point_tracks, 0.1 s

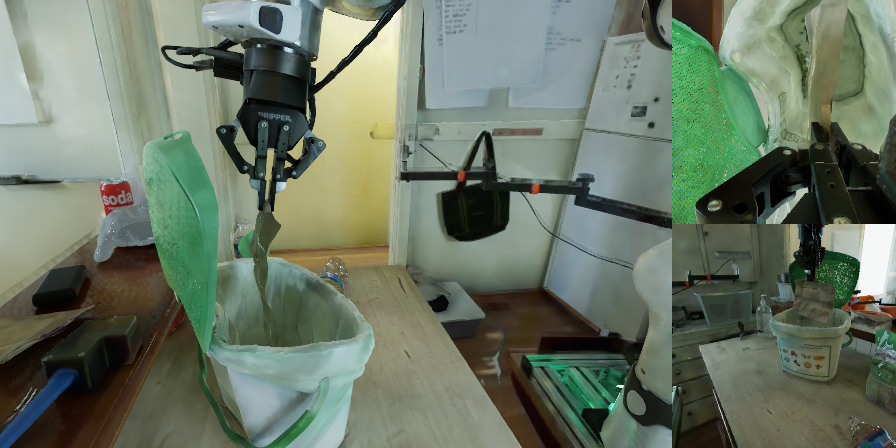R -87 -30 444, -14 97 21, 95 7 30, 9. Camera 485, -1 -94 -35
0: (275.8, 99.9, 0.418)
1: (254.3, 199.1, 0.440)
2: (277.5, 201.2, 0.448)

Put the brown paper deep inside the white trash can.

0: (279.7, 167.8, 0.447)
1: (260.5, 257.0, 0.472)
2: (275.7, 258.0, 0.478)
